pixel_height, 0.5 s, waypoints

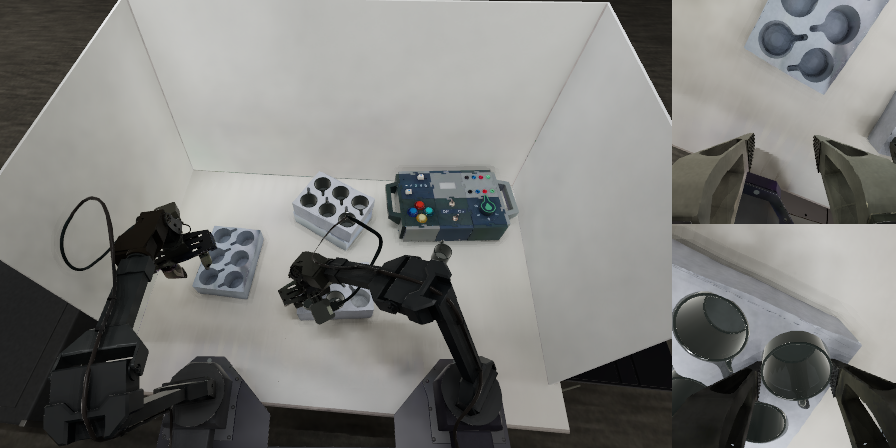R -91 960 358, -1 100 -2, -89 -2 -46, 49. L -349 788 365, 1 100 1, 92 -1 39, 46. Camera 1030, -2 85 53, 100 2 0

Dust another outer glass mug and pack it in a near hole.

R309297071501501501487 L195270242500500500500
